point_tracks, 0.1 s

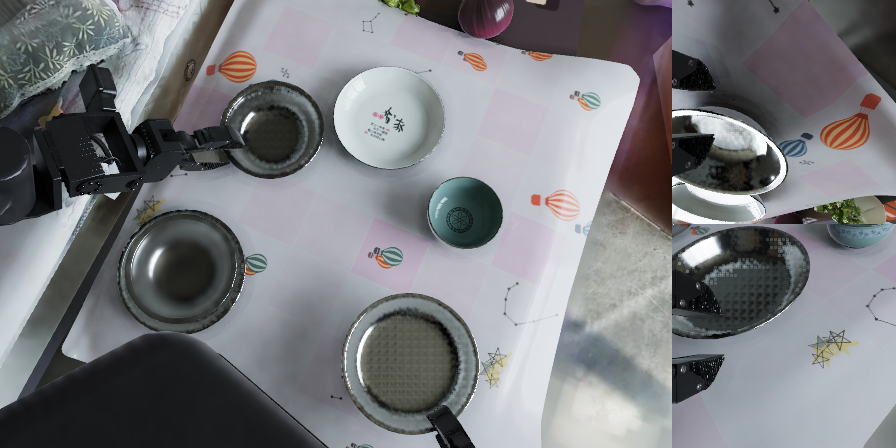R 140 267 796, -25 -28 93, 36 86 35, 7. L -164 -116 925, 64 -12 76, 63 -48 -61, 7. Camera 902, 0 -26 -97
0: (484.9, 486.6, 0.685)
1: (438.5, 417.3, 0.791)
2: (444.5, 432.3, 0.801)
10: (163.1, 151.2, 0.835)
11: (234.5, 143.8, 0.917)
12: (225.4, 153.6, 0.934)

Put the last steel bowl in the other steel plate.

0: (480.1, 482.2, 0.697)
1: (436.5, 418.4, 0.807)
2: (441.2, 429.7, 0.813)
10: (163.1, 151.3, 0.835)
11: (233.3, 145.2, 0.919)
12: (226.6, 152.4, 0.932)
